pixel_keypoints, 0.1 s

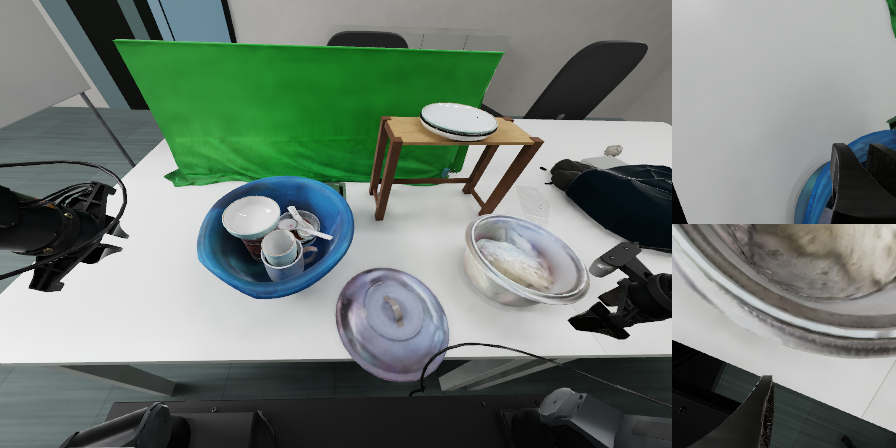R 497 166 437, -11 53 84, 90 -31 31, 99. L -356 27 364, -24 19 95, 25 -93 25, 15. Camera 527, 3 -68 -73

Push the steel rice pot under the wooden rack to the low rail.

R841603500738650498773609502 L203504499285509500274540500
